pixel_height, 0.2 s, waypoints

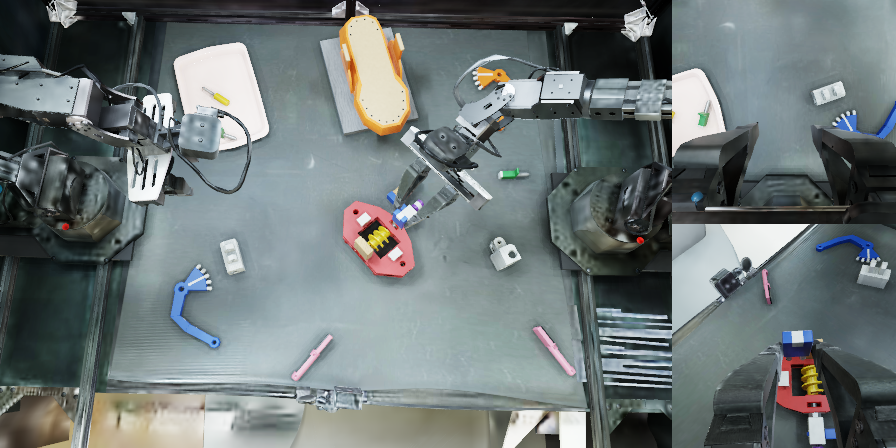R 107 753 232, -63 48 -61, -66 7 75, 21. L -213 737 292, 32 95 -1, -3 0 -100, 45. Camera 937, 1 96 28, 100 -1 0

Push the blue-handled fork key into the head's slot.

R401211149505502503479 L190174199500500500501
